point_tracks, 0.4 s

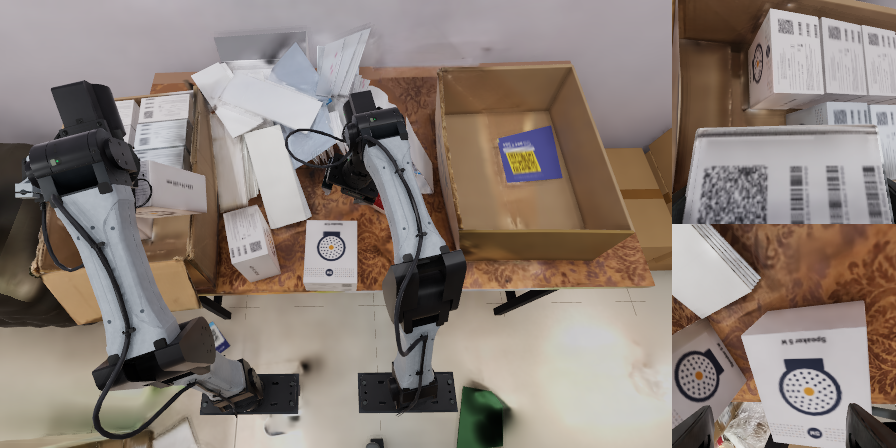R 13 -64 770, -29 34 89, 93 31 18, 62. L -381 -58 601, -57 8 82, -8 -100 4, 77. Camera 881, -1 -41 -91
0: (362.0, 166.9, 0.663)
1: (324.0, 187.6, 0.763)
2: (359.7, 200.3, 0.777)
10: (110.9, 175.8, 0.503)
11: (105.1, 160.4, 0.603)
12: (108.1, 218.5, 0.599)

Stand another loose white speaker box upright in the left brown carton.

0: (359.8, 170.9, 0.658)
1: (326.6, 192.5, 0.763)
2: (363.4, 202.4, 0.773)
10: (98.9, 172.2, 0.506)
11: (79.0, 173.0, 0.592)
12: (80.8, 206.9, 0.587)
